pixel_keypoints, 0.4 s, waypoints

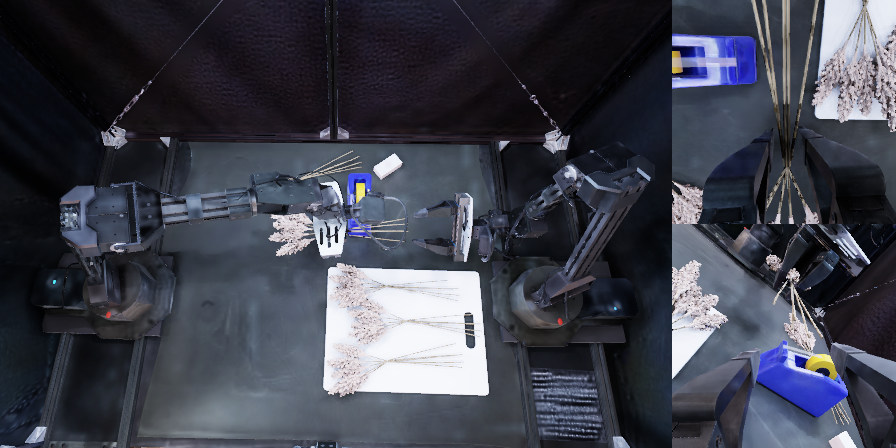R 181 10 903, -100 2 -3, 0 -93 -38, 54. L 4 21 900, 25 32 91, 4 94 -34, 16. Camera 971, 0 -34 -94

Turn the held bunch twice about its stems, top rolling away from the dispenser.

R635506499586526447578491549 L485487501501520504500508498
